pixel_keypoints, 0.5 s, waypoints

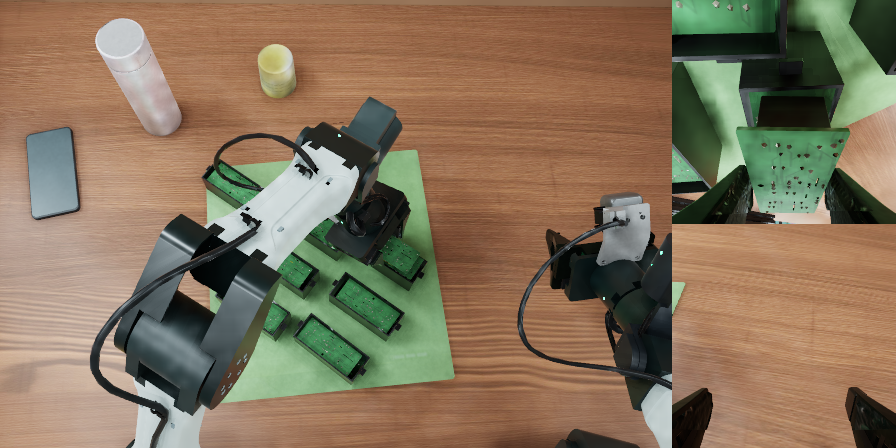R 319 14 783, -12 -55 83, 99 -12 6, 75. L 70 30 831, 39 46 80, 56 -81 18, 34. Camera 863, 1 -35 -94

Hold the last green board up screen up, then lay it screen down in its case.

R789603500705524500778509500 L539469510567519512550554510
